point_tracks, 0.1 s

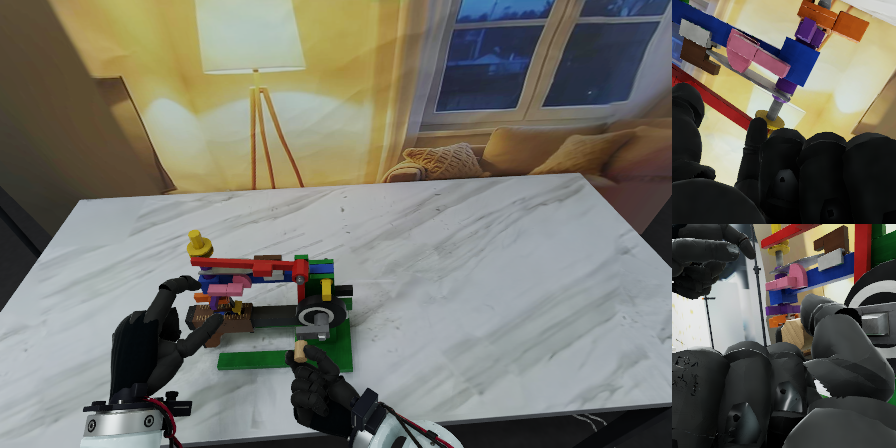R -57 202 575, -27 -92 29, 89 -36 -29, 15, tips 22 -131 198, 27 -142 195, -1 -111 118, 8 -116 107, 22 -114 97. L -194 120 531, 73 -39 56, -61 -73 30, 45, tips -23 128 201, -11 173 196, -10 125 107, -2 127 93, 8 125 80. Camera 704, -2 -72 -70
0: (319.8, 433.8, 0.540)
1: (290.8, 354.4, 0.580)
2: (309.6, 348.8, 0.570)
3: (0.022, -0.131, 0.198)
4: (0.027, -0.142, 0.195)
5: (-0.001, -0.111, 0.118)
6: (0.008, -0.116, 0.107)
7: (0.022, -0.114, 0.097)
10: (115.9, 353.9, 0.464)
11: (192.7, 288.3, 0.541)
12: (215.2, 323.7, 0.521)
13: (-0.023, 0.128, 0.201)
14: (-0.011, 0.173, 0.196)
15: (-0.010, 0.125, 0.107)
16: (-0.002, 0.127, 0.093)
17: (0.008, 0.125, 0.080)

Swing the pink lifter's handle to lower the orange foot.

0: (319.7, 433.8, 0.540)
1: (294.7, 353.2, 0.578)
2: (305.5, 350.0, 0.572)
3: (0.021, -0.131, 0.199)
4: (0.027, -0.143, 0.195)
10: (122.7, 352.3, 0.475)
11: (197.3, 288.5, 0.551)
12: (219.2, 322.7, 0.532)
13: (-0.023, 0.128, 0.202)
14: (-0.011, 0.174, 0.196)
